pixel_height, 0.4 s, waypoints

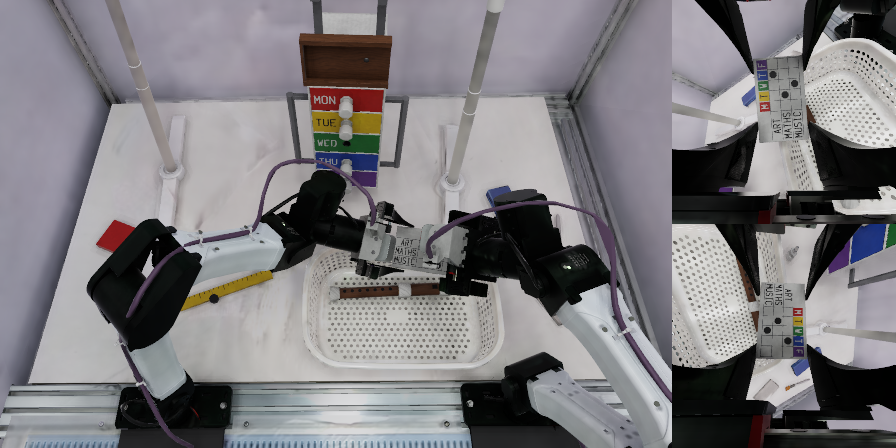R 189 764 390, -56 70 45, 16 -45 88, 76. L 104 793 421, 96 27 -12, -23 45 -86, 77. Camera 944, -2 86 51, 100 2 0

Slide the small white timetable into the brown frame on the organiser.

R456255180500500500459 L403247152500500500513
